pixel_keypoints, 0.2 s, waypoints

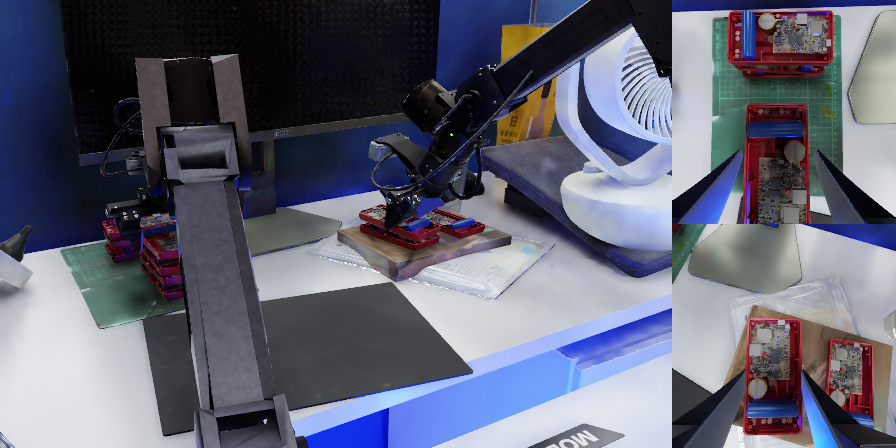R 103 -7 1063, -40 65 64, 69 -25 68, 60. L -237 25 975, -23 71 66, 87 -16 47, 80. Camera 427, -1 -94 -35

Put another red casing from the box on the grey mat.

R605414501553504505579488497 L341427498369513501297532498
